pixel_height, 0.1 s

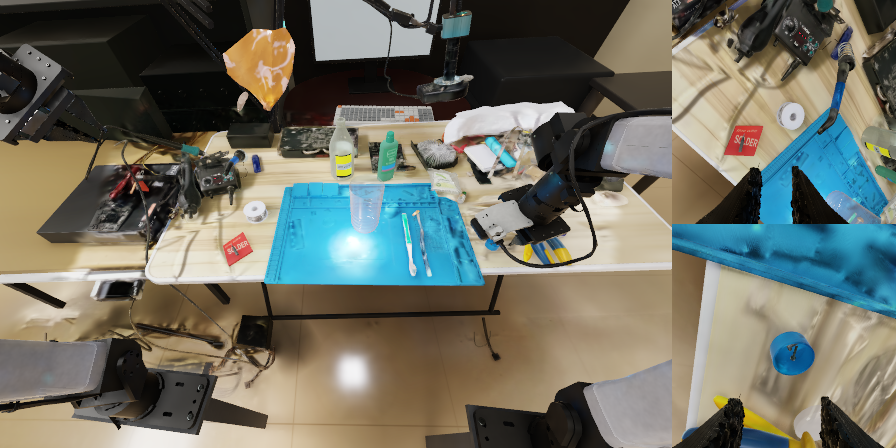R 326 443 322, 3 98 19, -30 -17 94, 40. L -355 194 340, 4 87 49, 57 -42 71, 18. Camera 511, -4 78 63, 100 5 0

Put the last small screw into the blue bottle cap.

R519225104502500499501 L092131317
